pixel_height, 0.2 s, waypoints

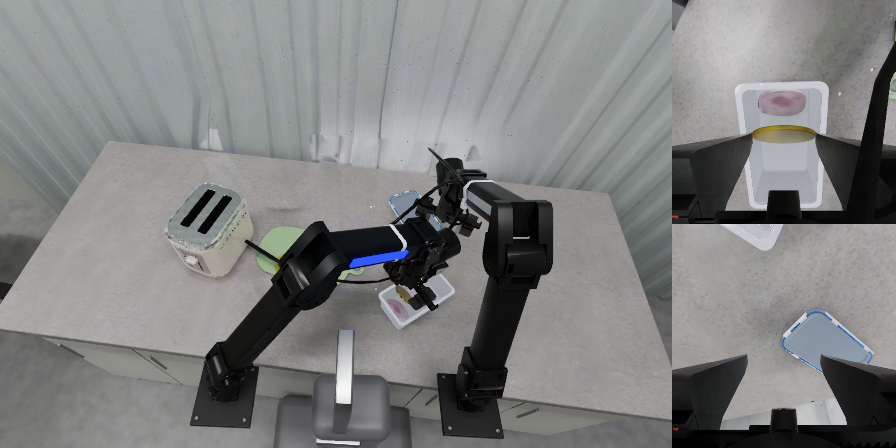R 305 849 584, 12 97 23, -88 0 47, 73. L 184 856 388, 2 100 1, -51 1 86, 56. Camera 984, 2 82 57, 100 -2 0

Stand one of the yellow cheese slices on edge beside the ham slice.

R442225136500500500501 L403299097500498502485
